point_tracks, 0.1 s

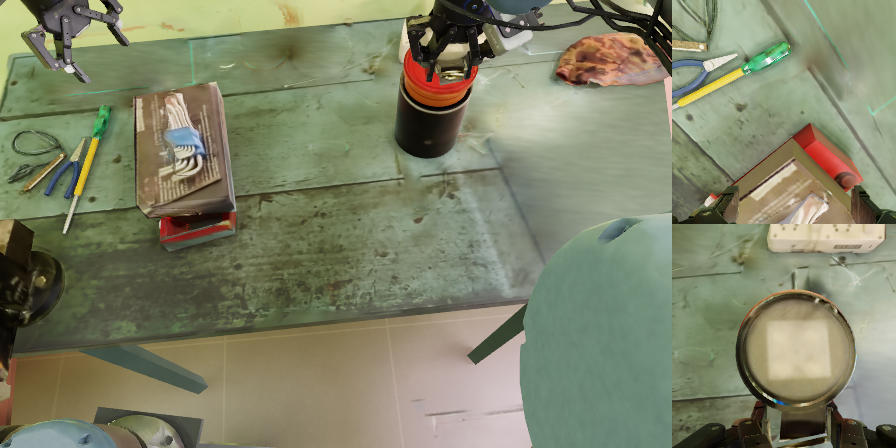R 166 -226 700, 4 43 90, 100 -3 -3, 50. L -376 -265 780, 33 57 76, 52 -77 35, 88. Camera 760, -4 -43 -90
0: (465.2, 2.0, 0.592)
1: (424.7, 72.2, 0.701)
2: (472.1, 70.3, 0.699)
10: (50.6, -4.6, 0.689)
11: (129.8, 42.5, 0.799)
12: (84.4, 85.2, 0.761)

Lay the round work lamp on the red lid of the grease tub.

0: (462.4, 12.0, 0.607)
1: (436.6, 79.0, 0.716)
2: (456.2, 78.2, 0.715)
10: (50.8, -4.5, 0.689)
11: (129.8, 42.6, 0.799)
12: (84.6, 85.1, 0.761)
